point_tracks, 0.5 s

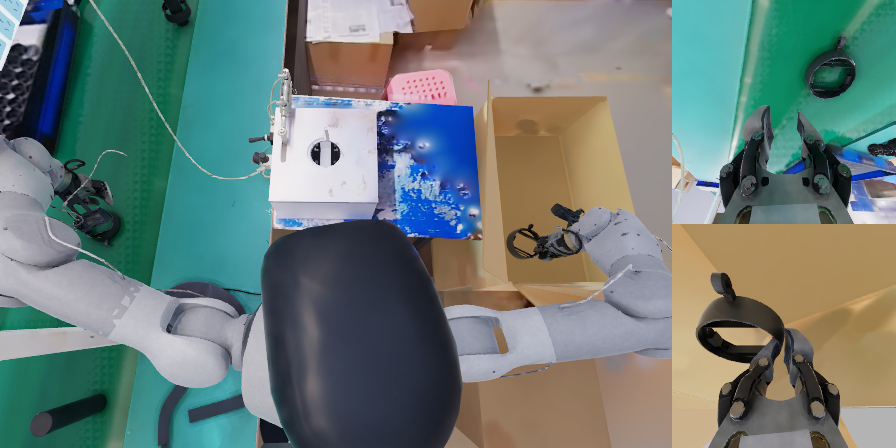R 638 84 987, -6 28 96, 89 45 -8, 4. L -647 -68 872, 2 24 97, -89 44 -9, 33. Camera 960, 0 -28 -96
0: (568.2, 242.2, 0.872)
1: (535.3, 249.1, 0.988)
2: (542.5, 252.6, 0.986)
10: (66.4, 183.8, 0.756)
11: (94.2, 203.8, 0.870)
12: (112.3, 195.6, 0.875)

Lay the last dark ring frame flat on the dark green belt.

0: (593.3, 236.0, 0.807)
1: (553.2, 238.2, 0.925)
2: (558.7, 242.1, 0.925)
10: (74.2, 170.7, 0.729)
11: (103.1, 192.2, 0.844)
12: (121.5, 182.8, 0.848)
